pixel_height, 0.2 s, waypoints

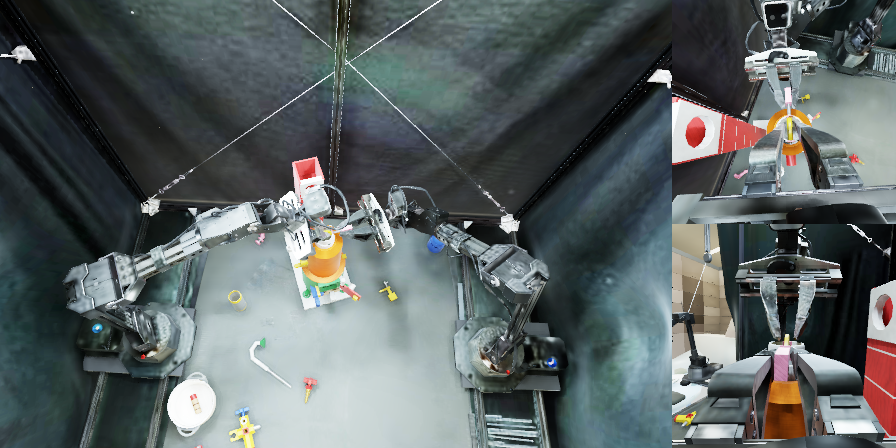R 52 895 427, -88 -32 -34, -35 -3 94, 10. L 7 876 414, 68 70 21, 29 1 -96, 14. Camera 1226, 4 90 44, 100 -4 0

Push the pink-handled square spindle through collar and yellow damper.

R343230331500499502499 L324231351500500500499
